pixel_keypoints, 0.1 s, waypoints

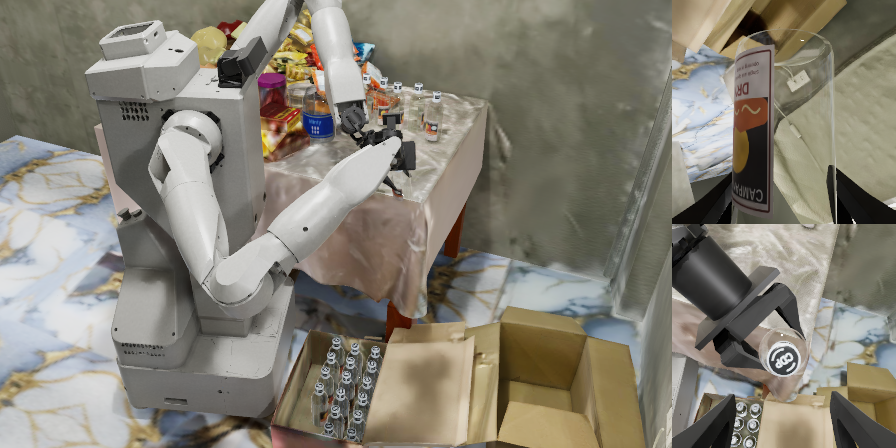R 150 -158 1525, 18 4 98, 98 -3 -18, 58. L 176 -119 1656, 64 76 6, 75 -64 18, 53. Camera 1678, 0 -83 -56

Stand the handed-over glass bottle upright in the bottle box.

R554394500543407501576404499 L536383499569428497561439501
